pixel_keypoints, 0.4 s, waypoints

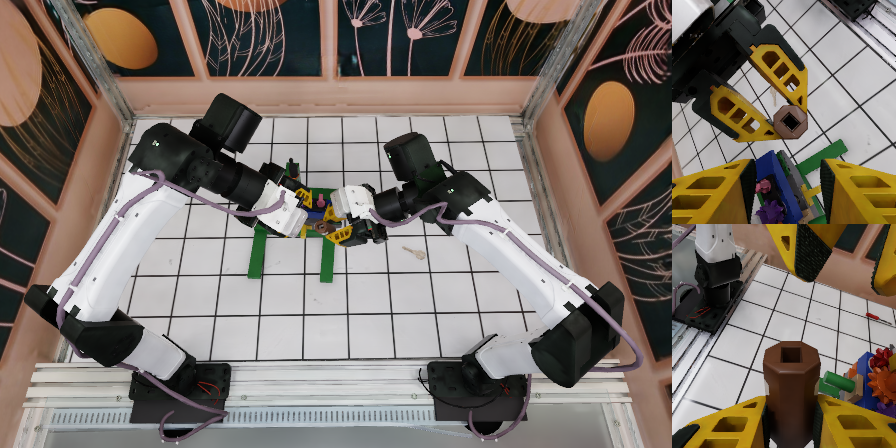R -9 8 763, -89 32 32, -24 -93 27, 22. L -59 -16 714, 69 37 62, -48 88 2, 33. Camera 967, 1 -49 -87

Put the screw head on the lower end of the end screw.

R559473501497517505494500498 L402440499456506499471467500
